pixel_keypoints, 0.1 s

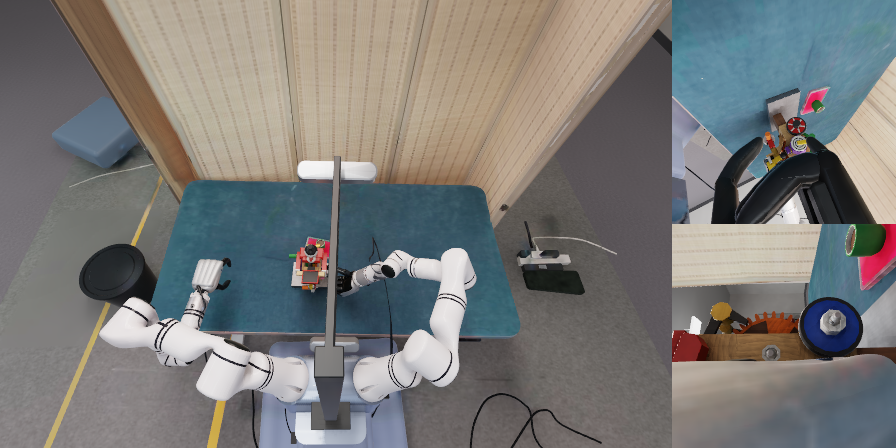R -38 175 1277, -74 -56 36, -2 56 83, 47, tips -27 90 128, -43 128 148, -35 73 84, -48 74 69, -61 80 56. L -370 171 1184, 63 11 77, 3 -99 12, 43, tips 30 87 120, 52 127 139, 44 73 82, 57 75 69, 70 80 55. Camera 1303, 1 -54 -84

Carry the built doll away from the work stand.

R513598491489565505488569475t500499501i500499500 L361574500394558500393590499t500500500i500499500
